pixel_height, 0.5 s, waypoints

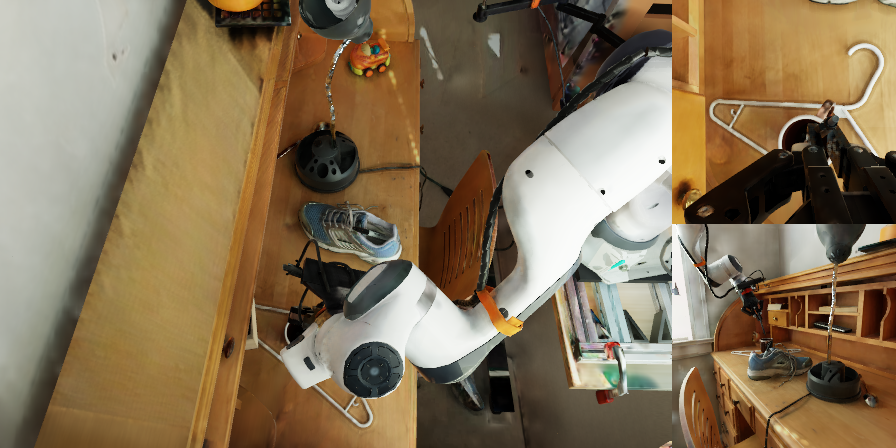R -48 844 236, -24 87 44, 94 32 -12, 8. Camera 1052, -2 90 44, 100 2 0

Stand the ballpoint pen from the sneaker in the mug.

R316328135497498500492
